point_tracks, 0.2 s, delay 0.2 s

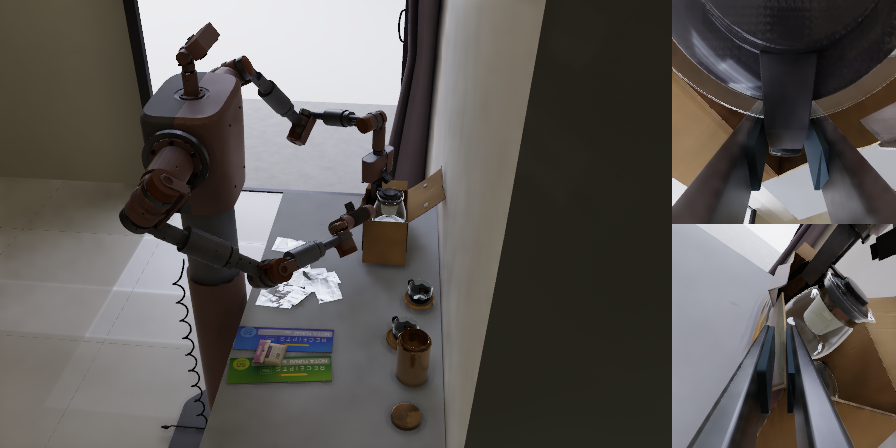R 84 -27 2210, 27 -12 96, 85 -44 -29, 7. L 143 -111 2333, -1 82 57, -63 44 -65, 20. Camera 1356, 0 -83 -56
0: (352.3, 220.2, 2.095)
1: (357.5, 217.9, 2.214)
2: (364.4, 214.3, 2.206)
10: (377.6, 163.0, 2.265)
11: (372.9, 194.9, 2.320)
12: (379.5, 190.4, 2.346)

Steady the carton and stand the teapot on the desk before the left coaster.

0: (352.3, 220.2, 2.096)
1: (358.0, 217.6, 2.214)
2: (364.0, 214.6, 2.207)
10: (378.6, 142.3, 2.221)
11: (375.1, 174.8, 2.279)
12: (379.8, 171.6, 2.297)
